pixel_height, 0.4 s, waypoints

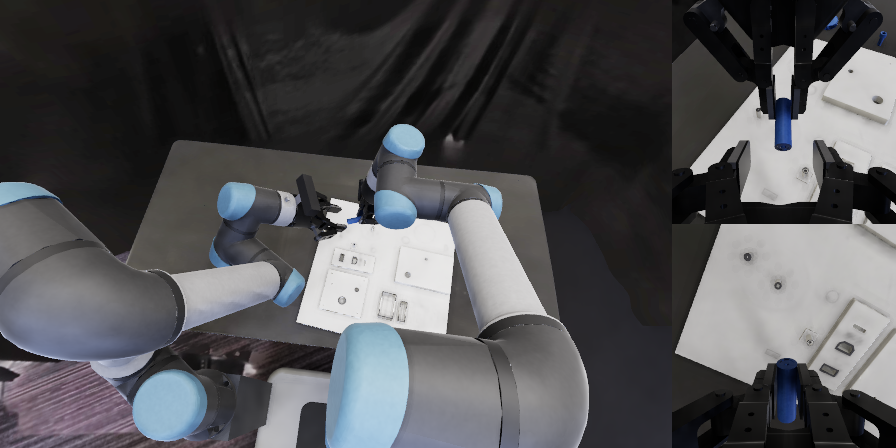R 85 816 424, -20 98 -5, 25 0 -97, 14. L 17 800 408, 74 64 19, 26 0 -97, 44. Camera 951, 2 90 44, 100 -2 0

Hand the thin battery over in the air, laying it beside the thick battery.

R363216135500500500486 L346220135500500500486
